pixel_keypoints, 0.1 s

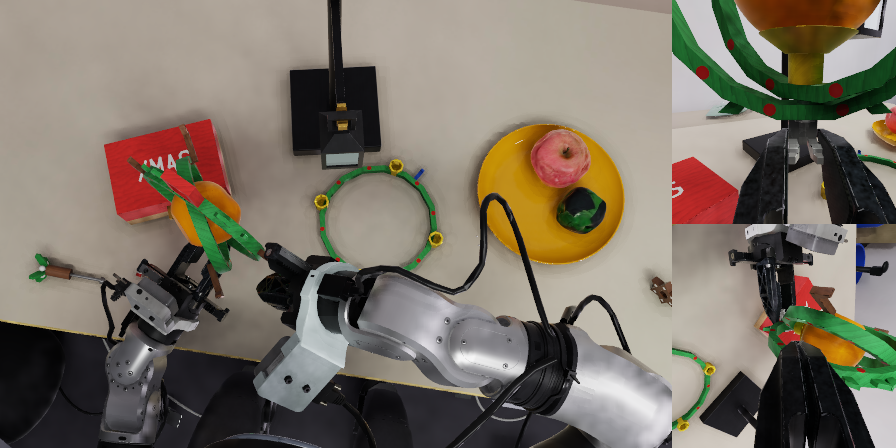R -63 59 579, -65 -2 76, -66 -48 -58, 0. L -132 15 711, 55 -83 -6, 82 55 -16, 16. Camera 828, 0 -24 -97

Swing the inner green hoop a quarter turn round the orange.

R511612504432589503416575502 L327653500387526502373511498
